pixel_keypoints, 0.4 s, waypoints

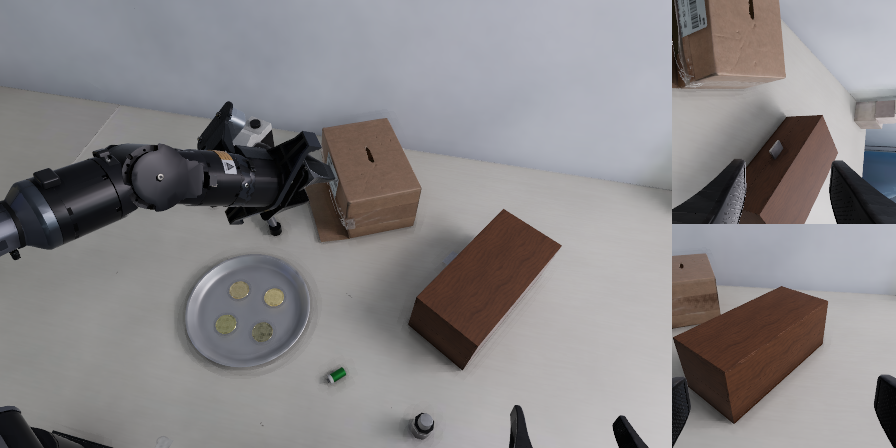R 246 212 472, 10 -62 77, 99 7 -7, 100. L -32 -52 576, 66 -3 75, 64 -50 -58, 46. Camera 688, 0 -60 -80

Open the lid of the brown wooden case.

L512459679579461658554506628
